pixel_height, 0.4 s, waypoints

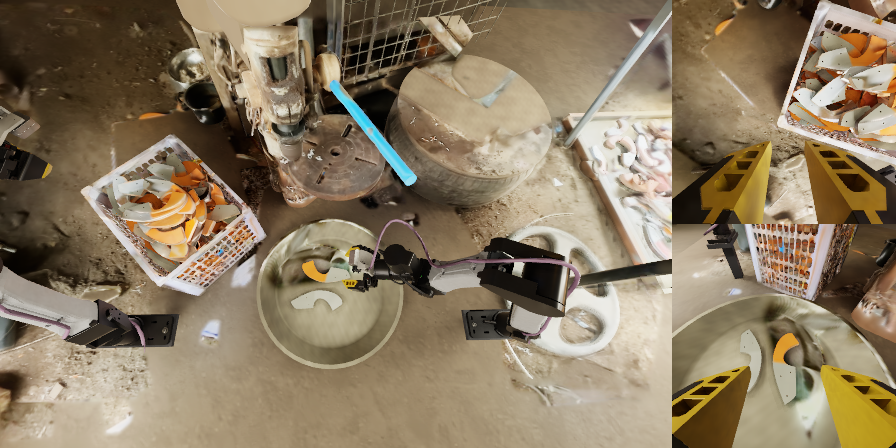R 79 783 156, -86 49 12, 13 -1 99, 72. L -639 553 335, 16 93 32, 91 -1 -42, 33. Camera 927, 5 93 35, 100 -6 0

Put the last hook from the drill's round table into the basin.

R359267177498499495501 L039165374500500500501
